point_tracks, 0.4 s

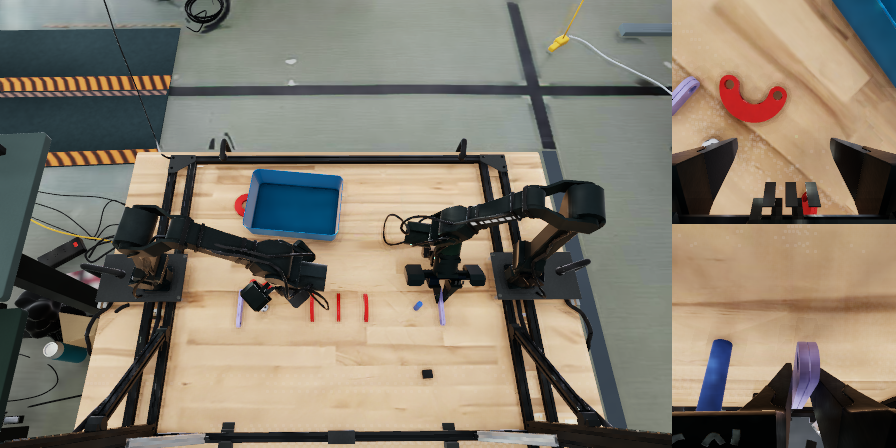R 261 189 1014, -2 89 46, 100 0 3, 9. L -141 132 1006, -11 20 97, 72 -66 22, 79. Camera 1036, 1 -40 -92
0: (446.9, 258.7, 0.960)
1: (434.4, 299.5, 1.014)
2: (445.9, 299.5, 1.015)
10: (277.5, 272.9, 0.889)
11: (294.0, 263.5, 1.017)
12: (263.9, 290.9, 0.995)

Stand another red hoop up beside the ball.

0: (445.4, 259.6, 0.969)
1: (435.8, 300.3, 1.022)
2: (443.7, 300.2, 1.023)
10: (272.2, 276.8, 0.894)
11: (287.3, 263.9, 1.022)
12: (254.6, 288.2, 1.001)
